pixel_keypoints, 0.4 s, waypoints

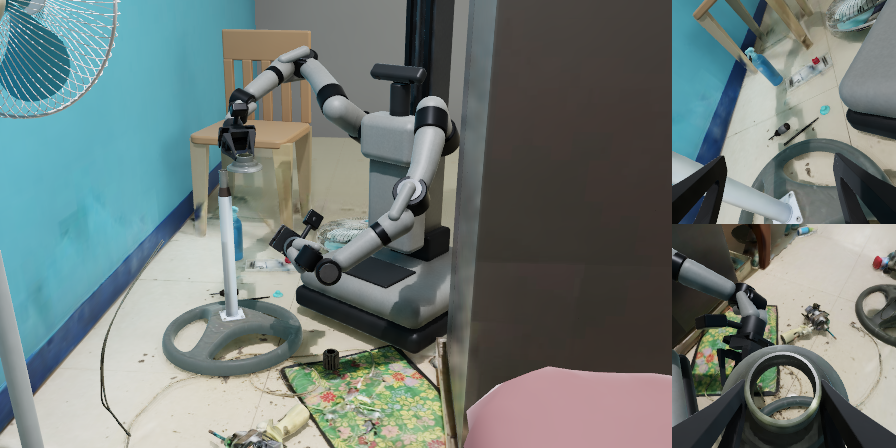R -251 -185 1802, 33 72 -62, -93 12 -36, 46. L -125 54 1829, -18 -9 98, 81 55 20, 69. Camera 1021, 0 -94 -34

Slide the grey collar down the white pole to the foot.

R390352501404391497397392506 L460537500469543501441515500
